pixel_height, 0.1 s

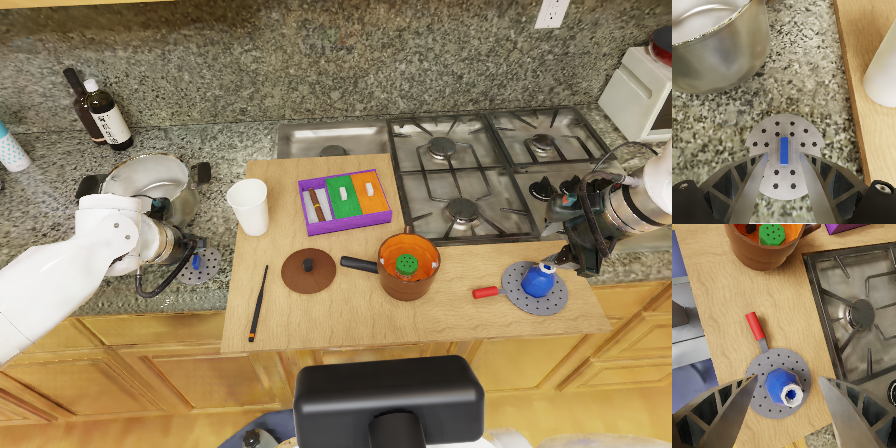R 334 535 400, -21 92 32, 23 -27 93, 50. L -325 653 498, -3 84 55, 100 0 4, 26. Camera 722, -2 76 65, 100 3 0

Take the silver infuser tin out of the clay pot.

R535250172497490496501 L185249071501500500500
